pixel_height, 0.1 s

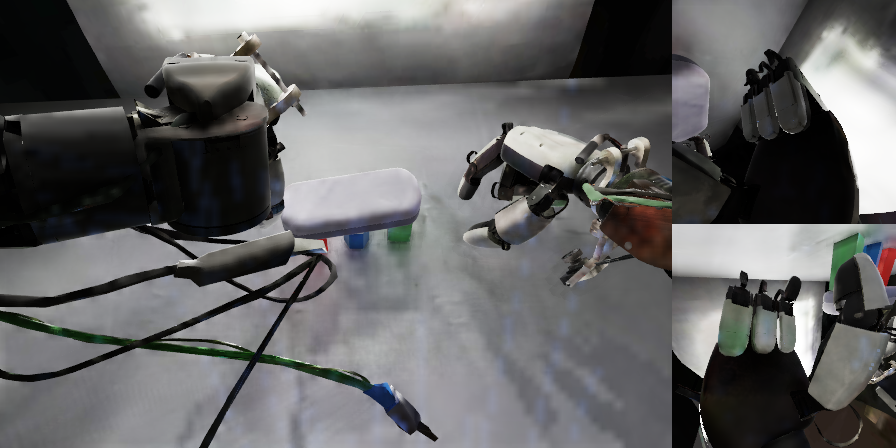R 140 431 308, -71 70 1, -2 -1 -100, 45, tips 16 103 82, 17 33 88, 22 76 16, 40 75 8, 57 72 -1. L -107 351 303, 36 93 8, -16 -2 99, 84, tips 29 -123 77, 31 -11 80, 18 -74 12, 32 -73 -2, 46 -74 -15. Camera 483, -4 82 57, 100 5 0

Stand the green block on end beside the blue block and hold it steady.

R493200069503501499508t500500500i500500500 L229180135499499500506t500500500i500499500
